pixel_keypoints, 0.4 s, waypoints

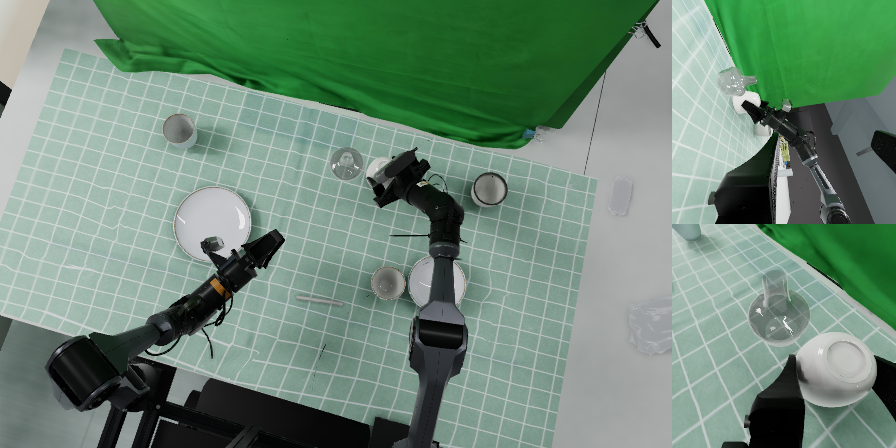R 110 -120 1294, -48 -43 76, 77 -63 13, 69. L -118 29 1113, 75 -66 10, 5 -9 -99, 99. Camera 1299, 0 -19 -98

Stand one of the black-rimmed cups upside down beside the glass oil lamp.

R578453506540431509557413504 L393583500438520498442525503
